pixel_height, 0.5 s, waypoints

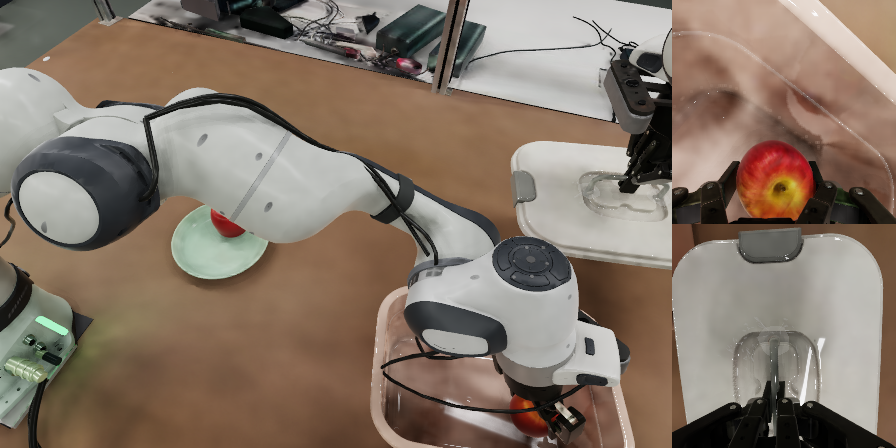R 458 492 462, 0 100 0, 14 0 99, 8. L 299 682 172, 32 93 -17, 42 -30 -85, 70. Camera 733, 0 79 61, 100 0 0

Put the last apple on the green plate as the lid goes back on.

R629183241500500500492 L512344211500500501459
